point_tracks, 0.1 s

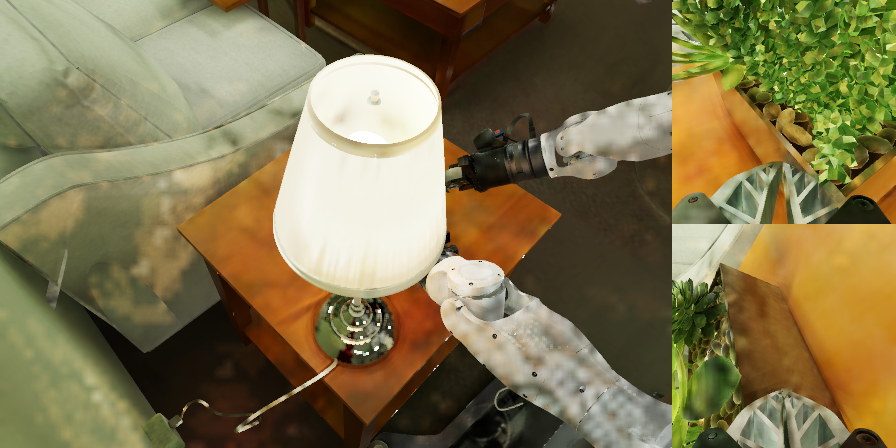R 202 -76 1009, -84 19 52, 55 25 80, 0. L 105 9 948, -32 -36 88, 94 -24 25, 0. Camera 849, 0 -57 -82
0: (492.6, 172.7, 0.947)
1: (432.3, 185.6, 1.001)
2: (436.1, 188.7, 1.017)
10: (419.4, 254.3, 0.842)
11: (395.0, 227.6, 0.950)
12: (385.5, 230.1, 0.945)

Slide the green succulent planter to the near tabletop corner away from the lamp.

0: (497.4, 177.4, 0.944)
1: (436.4, 191.2, 0.994)
2: (439.9, 193.9, 1.011)
10: (428.2, 253.3, 0.844)
11: (404.4, 226.1, 0.952)
12: (394.9, 228.5, 0.948)
